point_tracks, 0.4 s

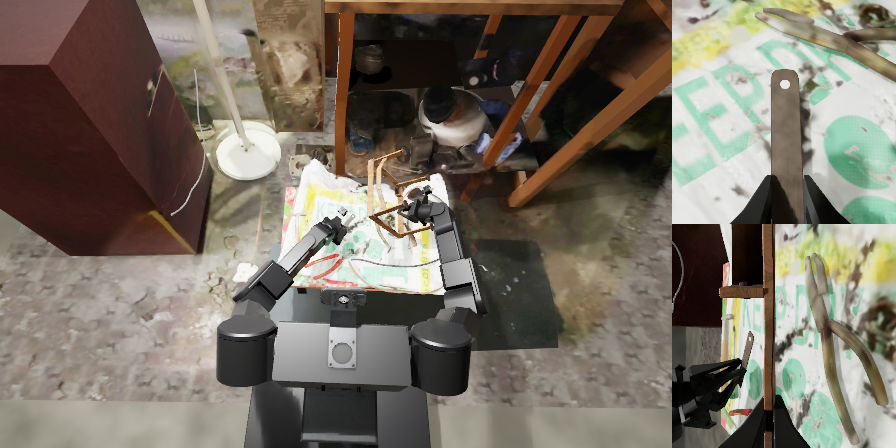R 242 -45 1318, -73 -5 68, 62 38 69, 3. L 25 13 1378, 47 -15 87, 75 58 -31, 17. Camera 1262, 0 -51 -86
0: (429.8, 213.0, 1.236)
1: (399.1, 210.8, 1.310)
2: (402.1, 213.3, 1.326)
10: (327.5, 232.6, 1.273)
11: (346.1, 230.2, 1.372)
12: (338.9, 224.7, 1.383)

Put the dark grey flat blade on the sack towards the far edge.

0: (425.9, 208.4, 1.228)
1: (397.2, 209.3, 1.313)
2: (400.6, 211.1, 1.325)
10: (318.3, 222.5, 1.289)
11: (333.7, 216.9, 1.393)
12: (329.4, 214.5, 1.398)
